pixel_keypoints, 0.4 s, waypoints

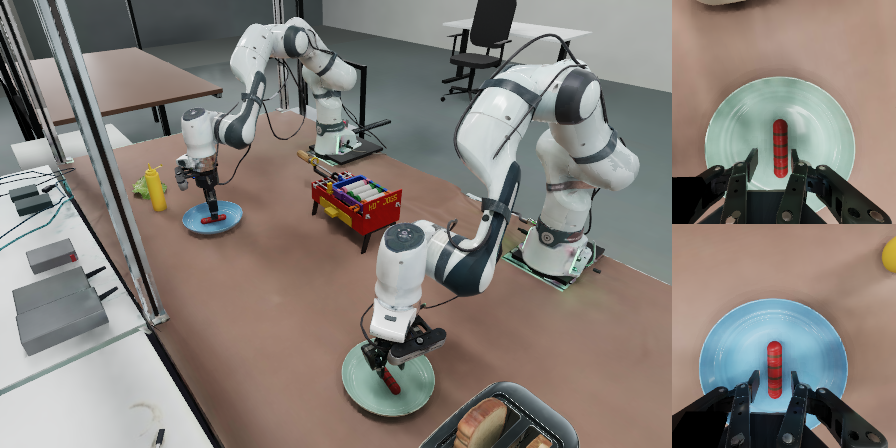R -418 -39 1461, 2 83 56, -39 -51 77, 42. L 116 311 924, 0 83 55, -90 25 -37, 42. Camera 806, 0 -84 -55

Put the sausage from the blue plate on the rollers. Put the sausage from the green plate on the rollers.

R373443503381496502377483502 L555667504540731505562717502
